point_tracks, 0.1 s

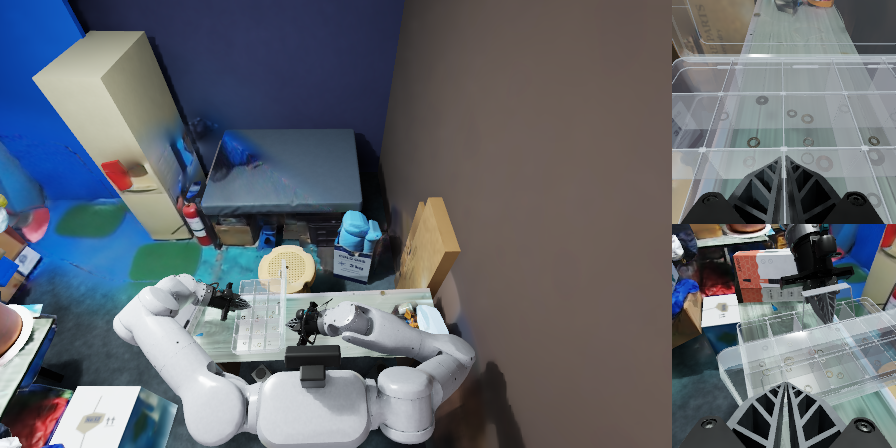R -156 327 1011, -80 21 55, 24 -74 63, 0. L -330 314 1181, 78 35 52, 7 77 -63, 2. Camera 1220, 2 -64 -77
0: (316.4, 323.8, 0.944)
1: (286.8, 328.0, 1.004)
2: (288.9, 322.2, 1.017)
10: (217.5, 299.9, 1.119)
11: (248.3, 309.8, 1.174)
12: (248.9, 304.3, 1.188)

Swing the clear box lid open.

0: (294.2, 322.7, 0.933)
1: (266.4, 329.1, 0.994)
2: (268.5, 323.1, 1.006)
10: (217.5, 300.0, 1.119)
11: (248.3, 309.6, 1.174)
12: (248.9, 304.6, 1.187)
